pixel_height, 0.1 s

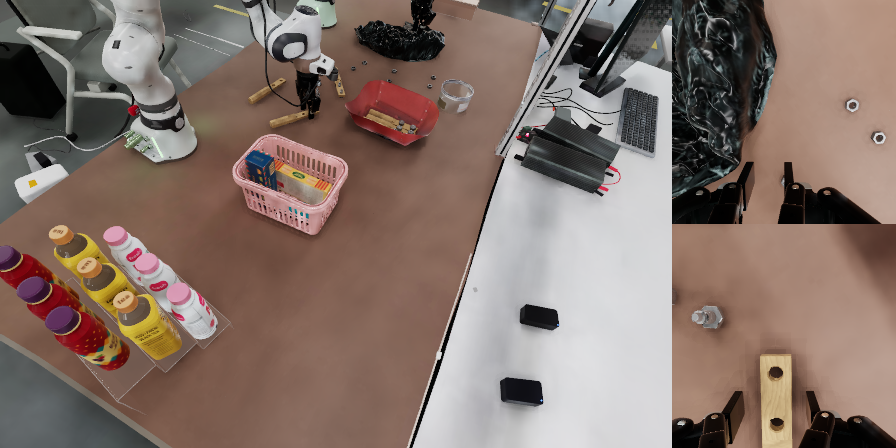R -53 832 1123, -1 100 1, 51 1 -86, 56. L 378 691 1512, 1 100 0, 45 0 -89, 29. Camera 852, 5 80 59, 100 -6 0

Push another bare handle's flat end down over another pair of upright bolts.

R308112020500500500496 L418029161500500500501
